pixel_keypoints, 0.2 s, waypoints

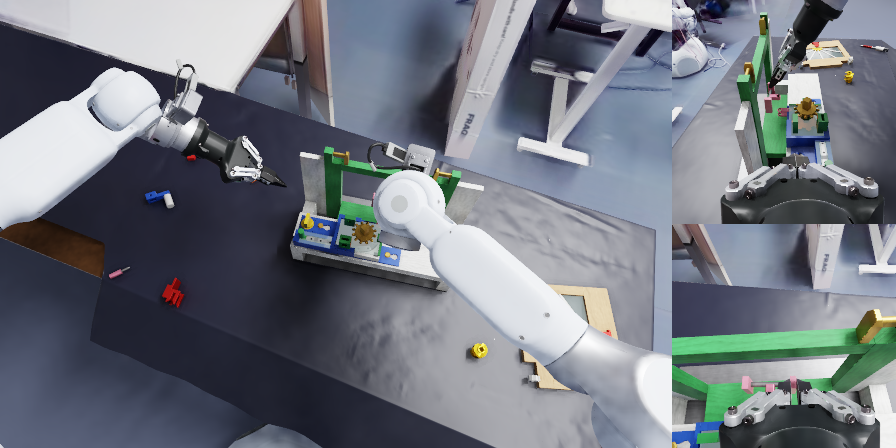R 131 -43 858, 12 -6 99, 97 24 -11, 7. L -102 -75 805, 77 40 49, -18 88 -43, 0. Camera 898, 0 -44 -90

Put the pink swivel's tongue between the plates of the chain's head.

R562468541557466535567469536 L391397500446448500448435500
